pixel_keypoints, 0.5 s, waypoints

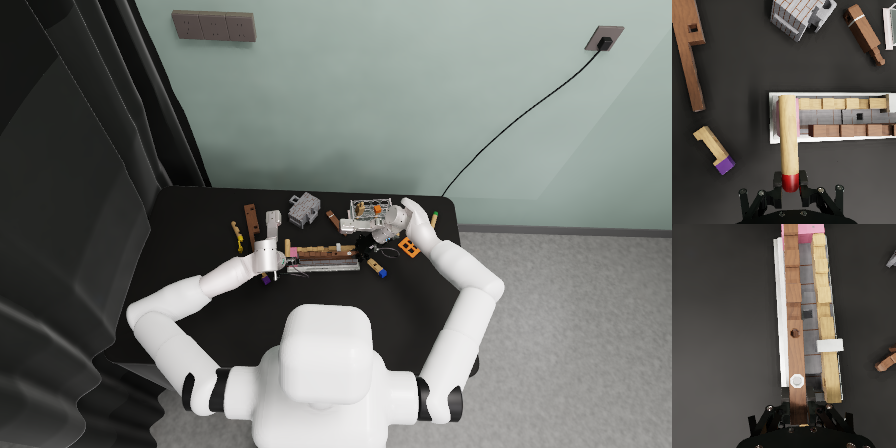R 67 102 1370, -53 47 71, -3 -84 53, 16. L -162 129 1303, 10 15 98, 99 -13 -8, 17. Camera 1309, 3 -53 -85

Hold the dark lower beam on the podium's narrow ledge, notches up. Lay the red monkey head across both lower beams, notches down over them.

R537524512517551514517543508 L443555500454558501449559500
